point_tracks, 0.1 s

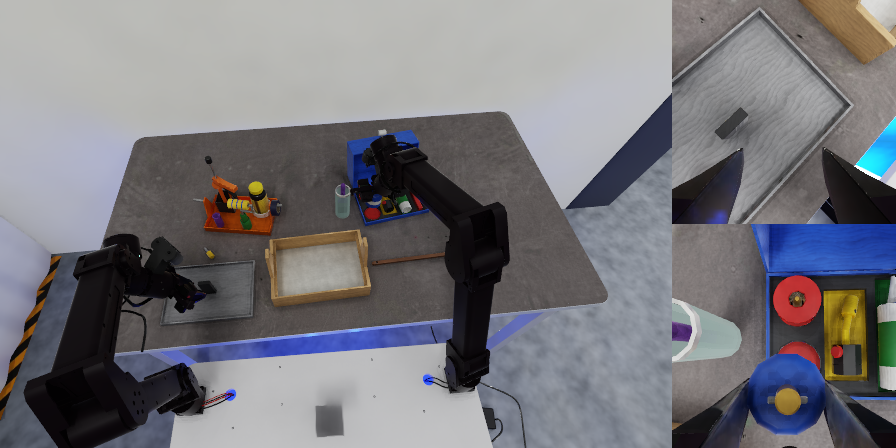R 108 -80 969, -16 18 97, 97 -16 19, 45. L -327 154 813, 41 28 87, 76 42 -50, 50. Camera 881, -1 -55 -83
0: (388.4, 182.2, 0.852)
1: (363.9, 196.6, 0.962)
2: (386.1, 193.2, 0.975)
10: (149.9, 283.8, 0.709)
11: (203.6, 298.5, 0.796)
12: (186.8, 283.0, 0.830)

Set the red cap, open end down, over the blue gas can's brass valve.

0: (386.6, 185.4, 0.872)
1: (372.4, 196.0, 0.989)
2: (379.1, 194.7, 0.992)
10: (146.4, 284.9, 0.717)
11: (194.8, 301.9, 0.809)
12: (179.0, 287.1, 0.838)
